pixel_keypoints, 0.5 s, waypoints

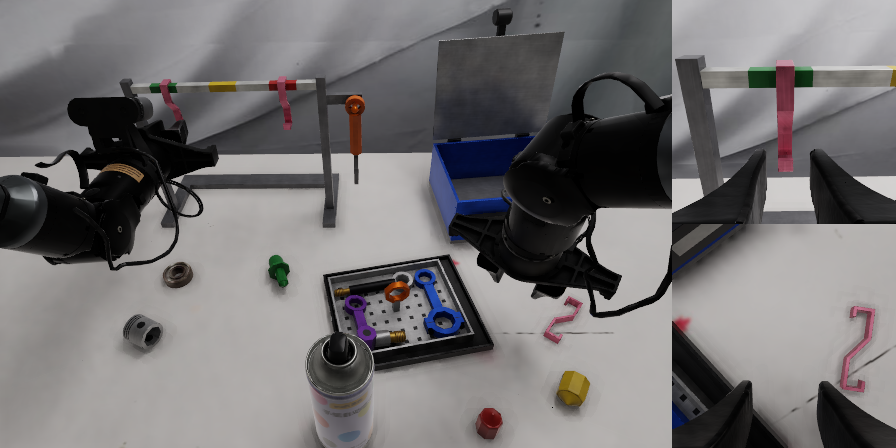R 211 63 514, 22 48 85, 82 37 -43, 36. L -225 -126 602, 4 -62 79, 100 -1 -6, 25. Camera 480, -5 -73 -68

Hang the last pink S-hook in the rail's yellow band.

R734539486686598485739639473 L299432500352360500316361500
